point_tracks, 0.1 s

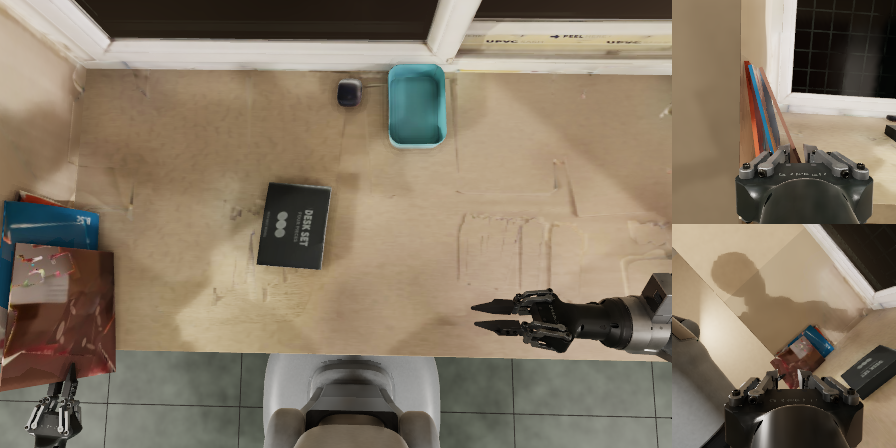R 209 132 617, -100 -5 4, 6 -65 75, 25. L -504 270 803, 8 -97 23, 99 5 -12, 18. Camera 905, -4 -12 -99
0: (566.0, 320.3, 0.613)
1: (484.3, 328.8, 0.600)
2: (478.1, 303.2, 0.634)
10: (52.0, 437.7, 0.775)
11: (76.0, 369.2, 0.800)
12: (57.5, 367.3, 0.805)

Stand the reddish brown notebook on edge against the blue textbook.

0: (566.1, 320.3, 0.613)
1: (484.3, 329.0, 0.600)
2: (478.1, 303.1, 0.634)
10: (51.9, 426.1, 0.756)
11: (91.6, 359.5, 0.791)
12: (66.7, 353.5, 0.797)
